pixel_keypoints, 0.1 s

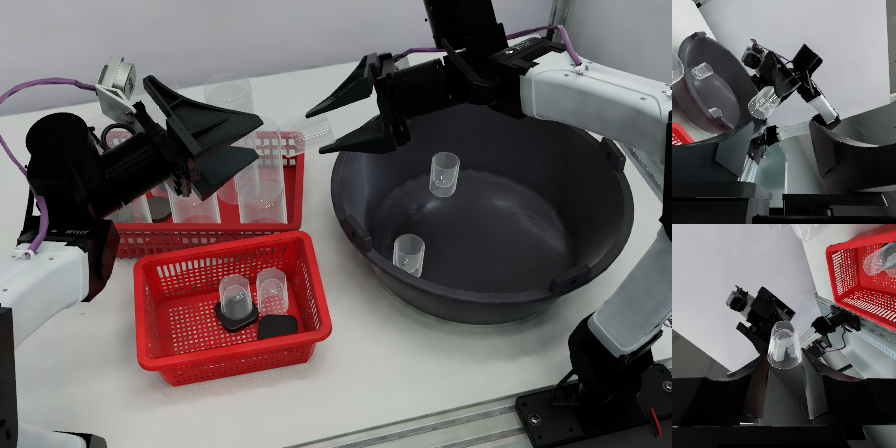R -14 -107 932, -94 25 21, 32 87 38, 40. L -97 -92 890, 78 -54 32, 13 -35 -93, 77. Camera 885, 0 -69 -72

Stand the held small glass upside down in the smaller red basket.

R586303495476321488480346472 L313460498410341499408398495
